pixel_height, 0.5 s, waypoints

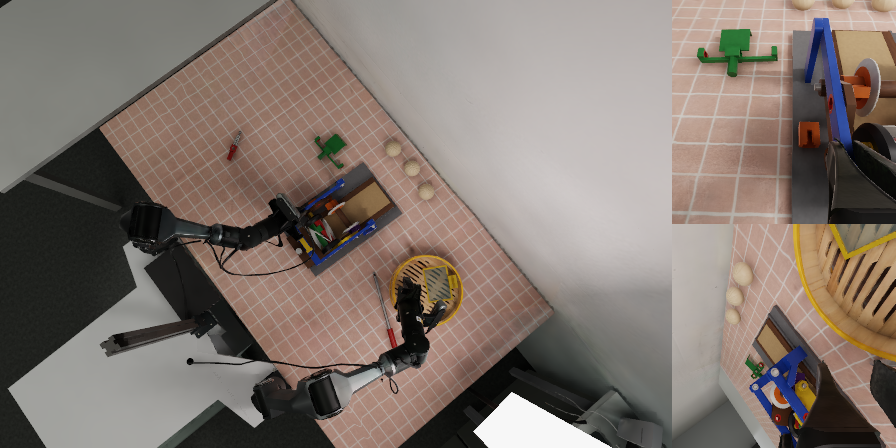R 203 1262 5, -2 68 73, -25 70 -67, 33. L -102 1301 230, 62 63 46, 60 0 -80, 8. Camera 1400, 0 99 14, 100 0 0

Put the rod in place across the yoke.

R406325097477553548501 L302211099500500500492
